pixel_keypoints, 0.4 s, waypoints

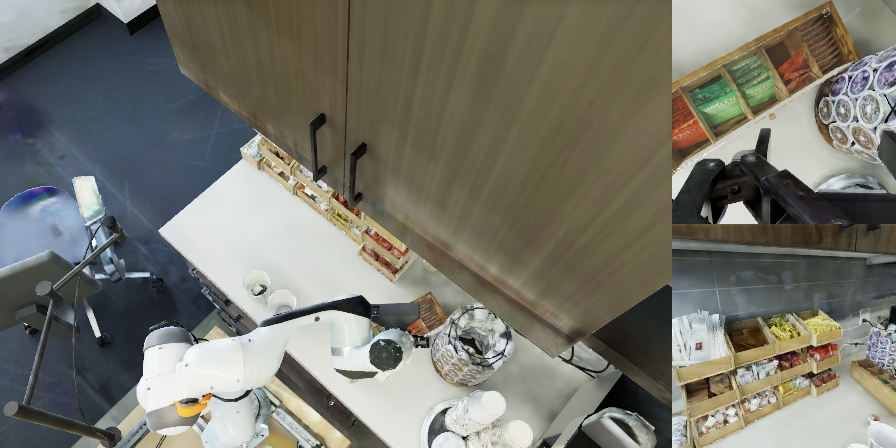R 189 310 1446, 25 11 96, 97 -7 -25, 80. Camera 1722, 0 -46 -89

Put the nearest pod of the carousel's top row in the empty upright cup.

R607688488597682488629705480
